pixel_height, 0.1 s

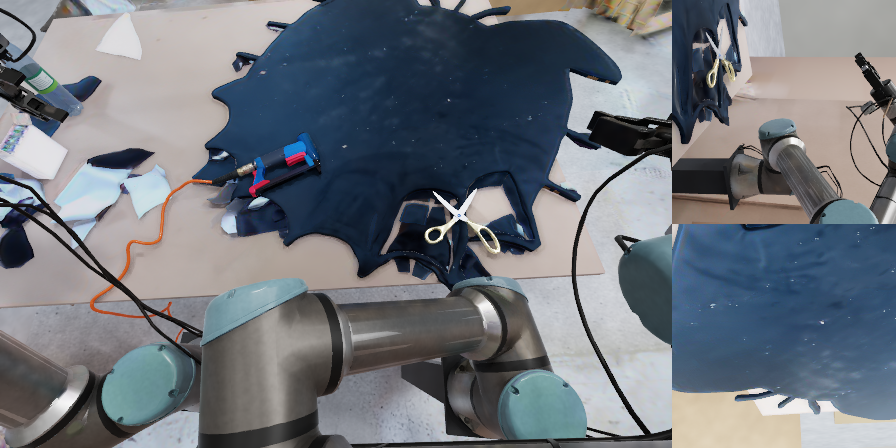R 372 320 277, 7 55 83, -100 -1 8, 88. L -511 346 386, 92 23 -32, 20 -97 -13, 88. Camera 741, -5 92 39, 100 5 0

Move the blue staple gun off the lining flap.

L038098391482487496500
